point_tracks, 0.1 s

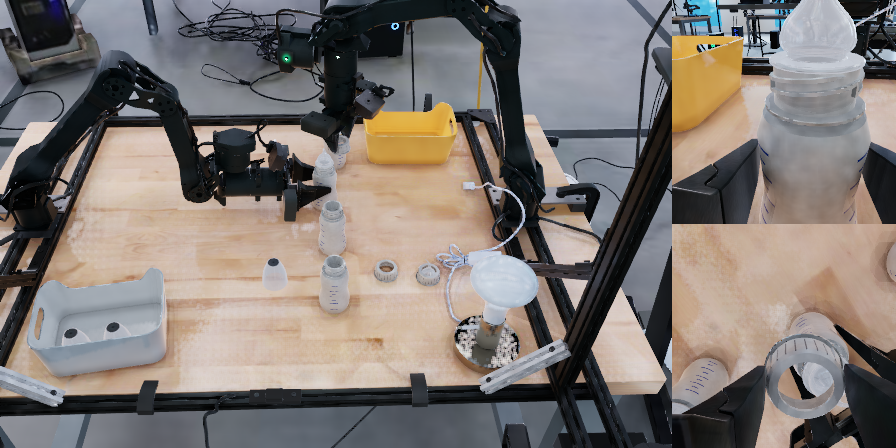R 6 -157 1146, 0 74 67, -50 58 -64, 38. L -24 -83 1205, 98 -2 19, 16 67 -73, 46. Camera 813, 1 -74 -68
0: (339.5, 82.8, 1.065)
1: (346.9, 132.7, 1.165)
2: (331.4, 148.1, 1.127)
10: (262.7, 182.4, 1.182)
11: (326.4, 192.4, 1.181)
12: (321.6, 171.7, 1.229)

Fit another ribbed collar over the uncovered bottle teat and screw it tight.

0: (324.0, 77.2, 1.053)
1: (327.6, 133.0, 1.140)
2: (322.7, 138.5, 1.127)
10: (262.7, 182.5, 1.182)
11: (324.7, 185.2, 1.197)
12: (323.2, 178.6, 1.213)
